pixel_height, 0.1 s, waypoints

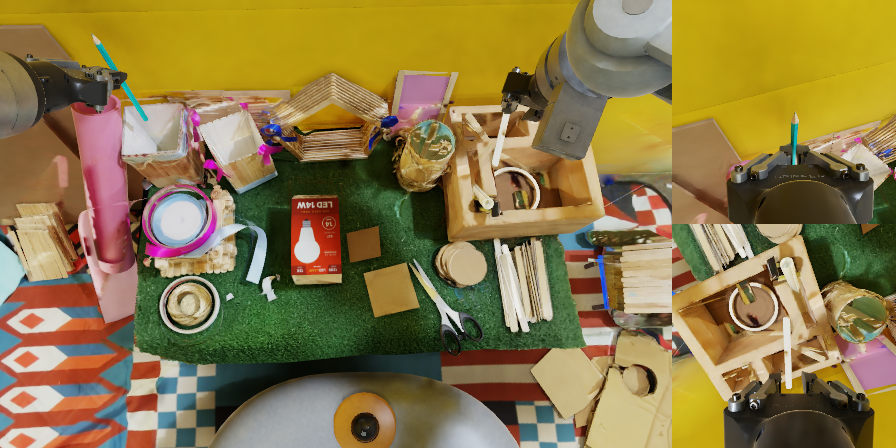R 252 610 315, 7 96 27, -94 -2 33, 24. L -267 538 328, 15 80 58, 97 0 -25, 6. Camera 776, 0 97 25, 100 0 0

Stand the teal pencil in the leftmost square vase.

R513120140500496497501 L122074238500500500494
